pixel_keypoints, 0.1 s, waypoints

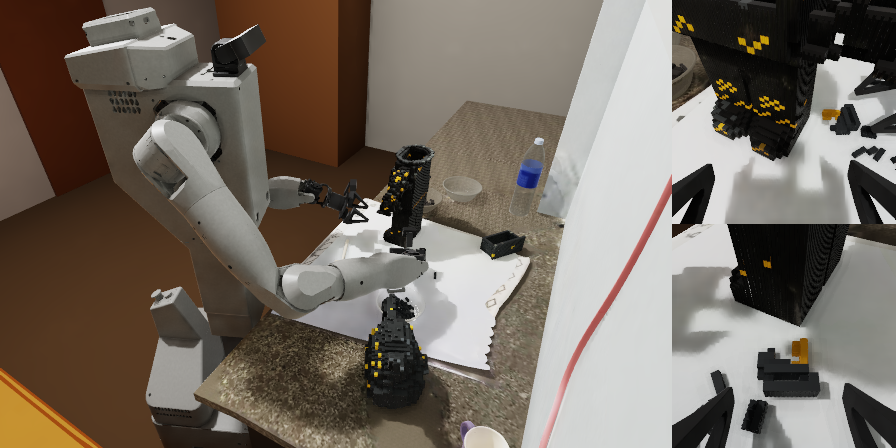R 240 110 1478, 4 -6 100, 100 4 -4, 74. L 107 -40 1550, 92 35 16, -7 58 -81, 89. Camera 964, 0 -83 -56

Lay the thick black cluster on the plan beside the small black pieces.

R573555509556547508580549508 L499466501529496501529472501
